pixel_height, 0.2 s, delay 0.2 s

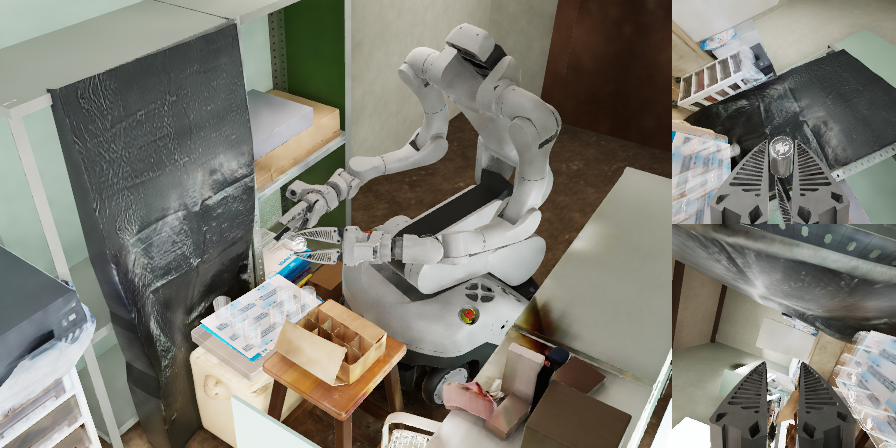R -151 1082 1554, -53 -6 -85, -30 95 12, 59. L -94 1051 1442, -99 2 10, 3 -89 45, 43. Camera 1272, 0 56 83, 100 0 0

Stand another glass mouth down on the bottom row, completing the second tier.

R265239161534507510499 L303248186474491482489
